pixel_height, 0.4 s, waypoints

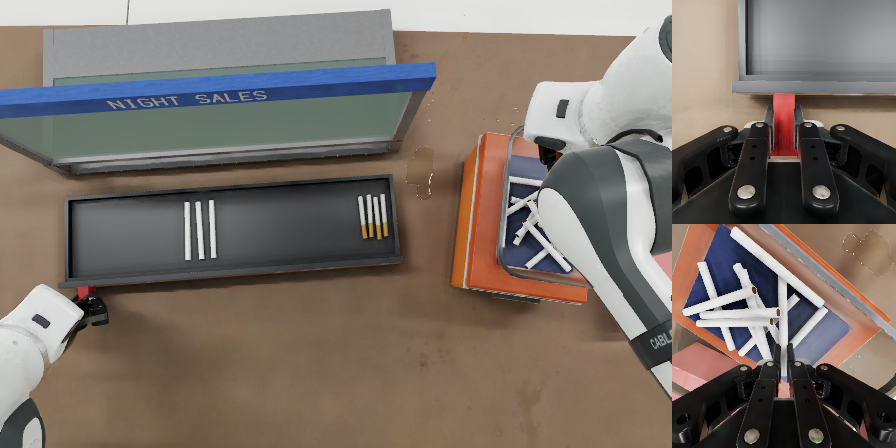R 317 686 163, 10 99 -8, -47 12 88, 8. L -383 833 2, -3 94 34, 100 0 8, 18. Camera 877, 2 99 15, 100 -2 0

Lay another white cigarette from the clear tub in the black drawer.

R556185193500501501492 L085300044501501500482
